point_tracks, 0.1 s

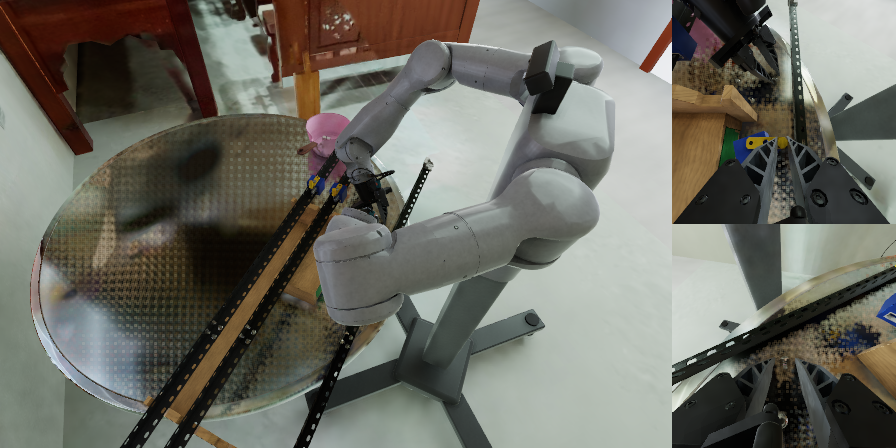R 138 -1 1181, 35 89 31, -82 45 -36, 24. L 91 72 1038, 21 18 96, 91 32 -27, 11. Camera 940, 0 -62 -78
0: (368.1, 188.4, 1.144)
1: (386.2, 220.6, 1.188)
2: (375.0, 227.0, 1.173)
10: (363.0, 244.6, 0.923)
11: (374.7, 252.4, 1.034)
12: (364.2, 248.5, 1.042)

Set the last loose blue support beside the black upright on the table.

0: (368.0, 188.4, 1.144)
1: (386.1, 220.6, 1.188)
2: (375.0, 227.0, 1.173)
10: (362.3, 245.9, 0.928)
11: (372.5, 253.0, 1.040)
12: (365.8, 250.4, 1.046)
